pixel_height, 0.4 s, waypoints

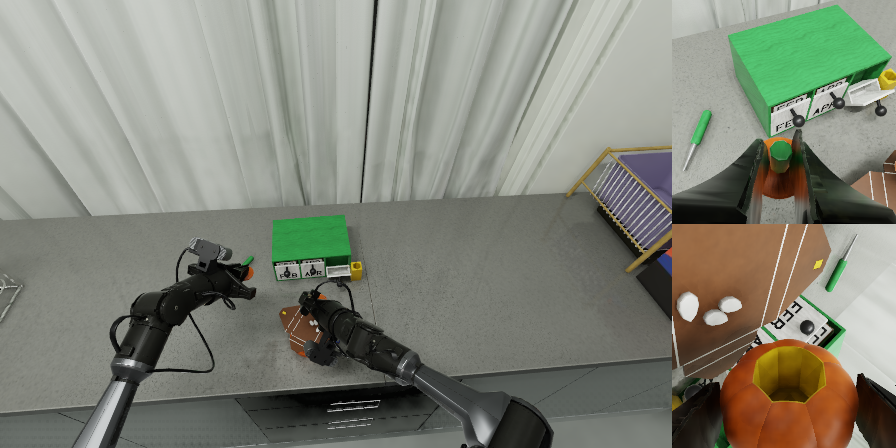R -48 719 386, -47 58 66, -73 -68 8, 70. L -208 622 418, 34 57 75, 91 -1 -41, 11. Camera 854, 0 75 66, 100 0 0

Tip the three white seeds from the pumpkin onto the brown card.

R320298140482520534486 L242269233500500500489
